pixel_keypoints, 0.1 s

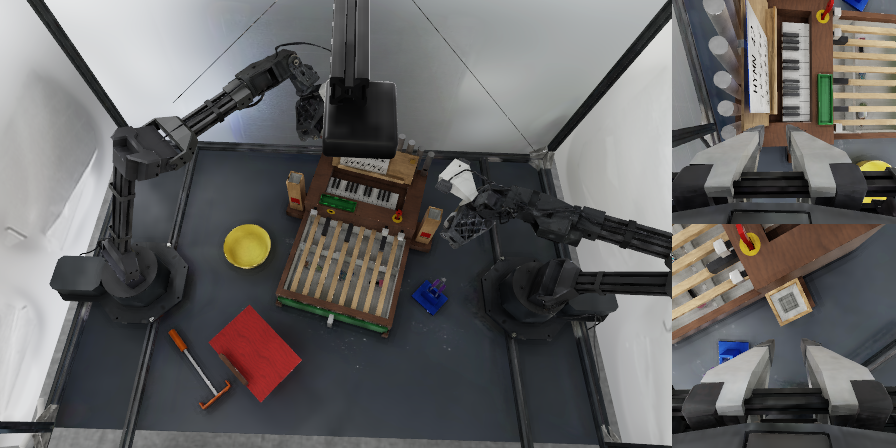R 265 0 924, -30 18 94, 65 -68 34, 26. L -13 -204 943, 42 59 69, -28 81 -52, 22. Camera 998, 2 -43 -90

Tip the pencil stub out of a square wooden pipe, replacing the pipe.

R649484500611508501620491499 L430314493463383476470359479
